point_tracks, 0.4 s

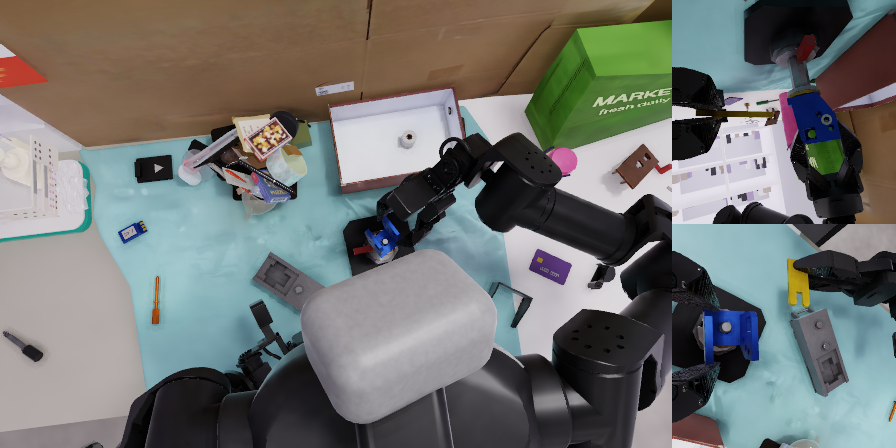R 107 12 974, -40 46 80, -59 -79 16, 52. L 67 167 979, 84 -50 22, 22 -5 -97, 6. Camera 1116, 0 -16 -99
0: (422.3, 199.8, 0.879)
1: (401.0, 244.3, 0.969)
2: (379.0, 215.4, 0.980)
10: (318.7, 340.8, 0.953)
11: (371.5, 308.6, 0.967)
12: (367.8, 307.0, 0.992)

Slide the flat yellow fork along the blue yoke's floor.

0: (422.4, 199.8, 0.879)
1: (394.8, 236.2, 0.972)
2: (385.1, 223.4, 0.977)
10: (360.9, 316.1, 0.978)
11: (408.0, 278.6, 0.981)
12: (406.6, 279.2, 1.001)
